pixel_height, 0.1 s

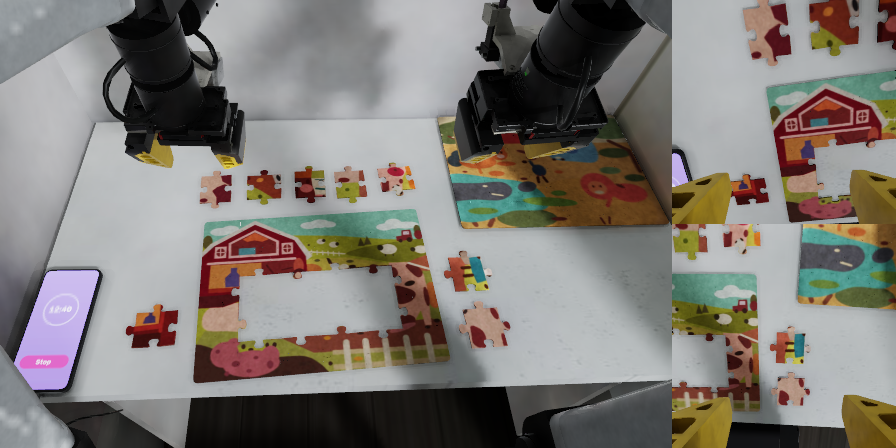R 182 358 337, -2 98 20, 99 0 13, 56. L -151 413 369, 1 100 9, 100 0 -1, 62. Camera 571, 2 83 56, 100 -2 0

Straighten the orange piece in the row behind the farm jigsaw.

R504150213500500500499 L142159209509510500501
